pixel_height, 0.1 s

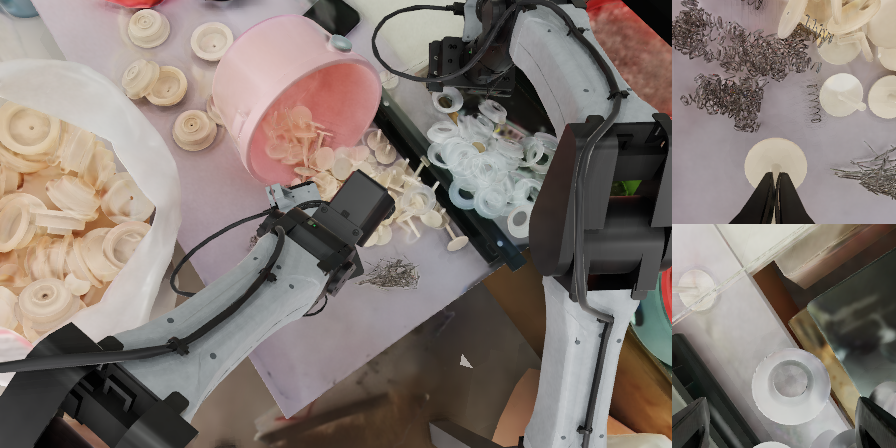R 175 682 413, -15 95 26, 99 15 2, 73. L -31 687 139, -6 98 19, 94 -1 34, 3. Camera 775, 0 96 27, 100 0 0

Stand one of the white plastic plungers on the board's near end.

R454082093500500500499 L308284088502499502497
